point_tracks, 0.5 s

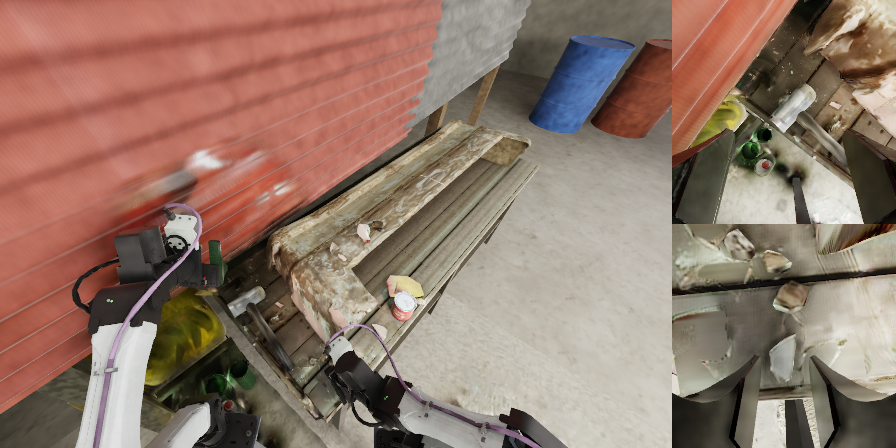R 19 429 762, -44 14 89, 76 -46 45, 39. L -314 100 660, 8 -23 97, 99 8 -6, 87. Camera 869, 1 -70 -71
0: (366.2, 396.4, 0.655)
1: (334.8, 386.1, 0.748)
2: (350.9, 370.8, 0.775)
10: (173.3, 288.2, 0.544)
11: (227.3, 267.4, 0.657)
12: (184.5, 263.5, 0.663)

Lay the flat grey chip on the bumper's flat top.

0: (364.2, 396.2, 0.667)
1: (332.5, 386.1, 0.758)
2: (348.5, 370.9, 0.786)
10: (173.3, 288.1, 0.544)
11: (227.3, 267.4, 0.657)
12: (184.5, 263.4, 0.663)
